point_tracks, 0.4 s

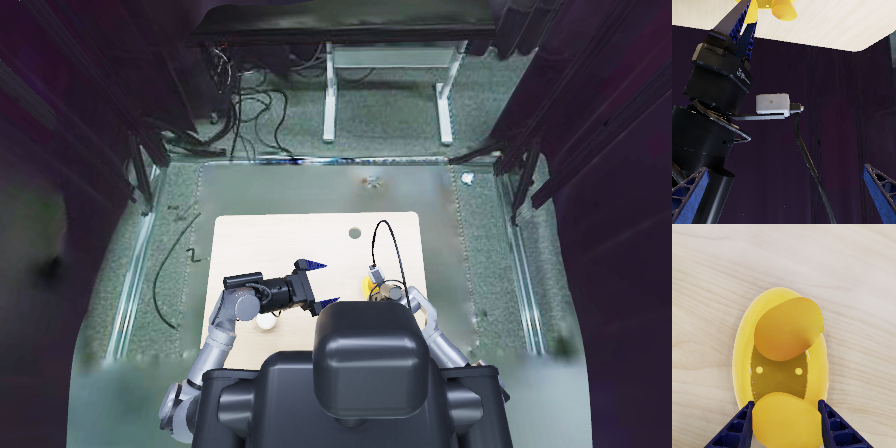R 150 244 1315, -16 0 99, 90 -40 15, 41. L -18 173 1119, 80 -7 60, -35 -86 37, 102. Camera 1365, -2 -39 -92
0: (389.5, 301.0, 1.197)
1: (371.2, 298.0, 1.311)
2: (386.9, 290.4, 1.320)
10: (295.0, 289.5, 1.047)
11: (322.9, 264.0, 1.142)
12: (337.3, 301.9, 1.096)

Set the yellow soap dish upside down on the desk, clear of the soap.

0: (389.7, 301.1, 1.198)
1: (371.7, 298.0, 1.312)
2: (386.8, 290.7, 1.321)
10: (294.9, 289.5, 1.047)
11: (322.8, 263.8, 1.142)
12: (337.3, 302.1, 1.096)
